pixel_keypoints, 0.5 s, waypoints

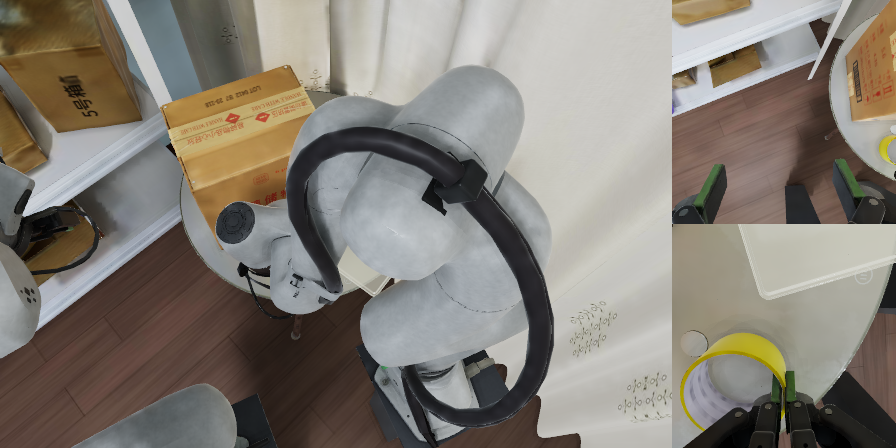R -99 106 1082, 16 31 94, 62 71 -35, 7. L -442 16 730, -20 2 98, 91 -36 19, 91. Camera 1055, 0 -45 -89

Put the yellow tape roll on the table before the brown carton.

R441557502450567504461587499 L179503527243491516197518534
